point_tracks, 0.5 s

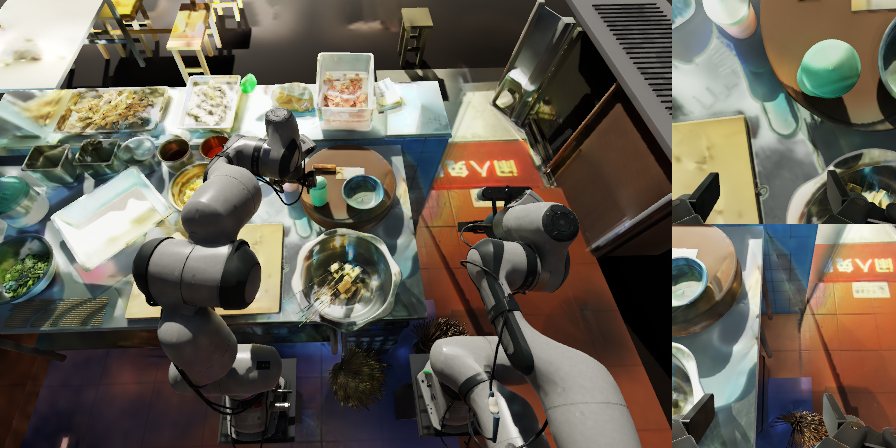R 399 9 983, -2 3 100, 100 0 2, 89. L -138 -110 1191, 2 47 88, 100 5 -4, 89. Camera 1249, 0 -50 -87
0: (498.8, 226.6, 0.863)
1: (458.7, 227.4, 0.982)
2: (497.3, 227.3, 0.984)
10: (290.8, 170.2, 1.086)
11: (311.3, 192.4, 1.189)
12: (279.5, 190.9, 1.194)

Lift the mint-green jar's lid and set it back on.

10: (308.4, 160.2, 1.148)
11: (326.1, 183.0, 1.250)
12: (295.7, 181.6, 1.254)
